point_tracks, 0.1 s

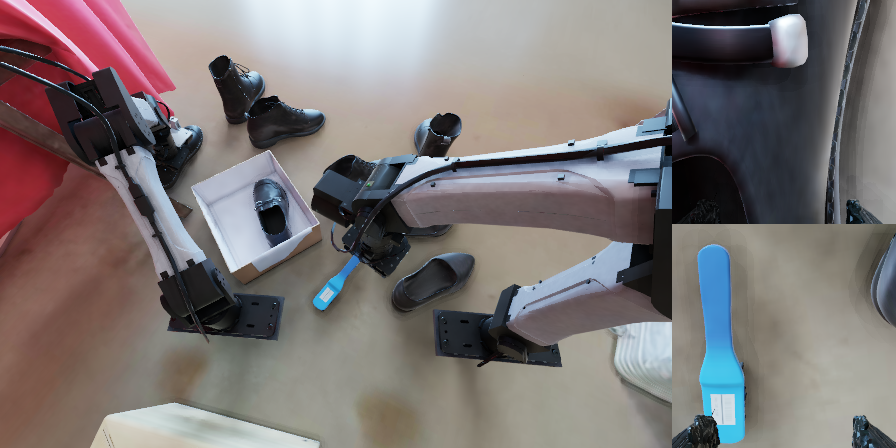R 73 67 557, 7 40 92, 77 56 -30, 46. L -503 -179 863, -34 26 90, 90 37 24, 44. Camera 714, -3 -46 -89
0: (376.8, 236.5, 0.447)
1: (359.6, 248.3, 0.567)
2: (386.8, 268.2, 0.547)
10: (163.4, 145.7, 0.754)
11: (182.4, 170.0, 0.870)
12: (160.8, 161.3, 0.855)

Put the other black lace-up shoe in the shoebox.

0: (376.9, 236.5, 0.447)
1: (359.7, 248.3, 0.567)
2: (386.9, 268.3, 0.547)
10: (163.4, 145.9, 0.756)
11: (183.5, 169.6, 0.873)
12: (161.9, 161.0, 0.859)
